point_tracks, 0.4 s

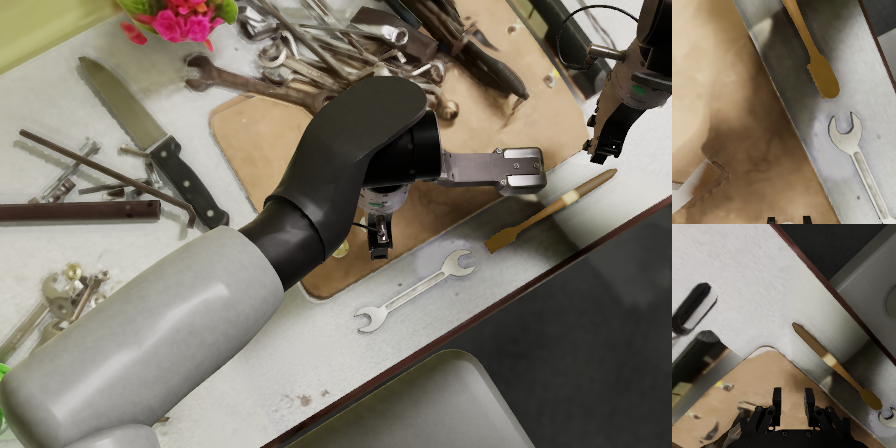R 282 -99 903, 0 25 97, -24 94 -24, 22. L 44 -2 953, 1 25 97, 11 96 -25, 27. Camera 941, 0 -25 -97
0: (636.4, 87.7, 0.787)
1: (600.6, 115.1, 0.908)
2: (594.1, 150.5, 0.898)
10: (378.6, 192.2, 0.837)
11: (377.2, 242.4, 0.947)
12: (372.3, 202.5, 0.959)

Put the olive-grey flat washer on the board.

0: (636.5, 87.9, 0.787)
1: (600.4, 115.3, 0.908)
2: (594.0, 150.7, 0.898)
10: (376.8, 191.8, 0.836)
11: (376.5, 243.5, 0.946)
12: (370.9, 201.0, 0.959)
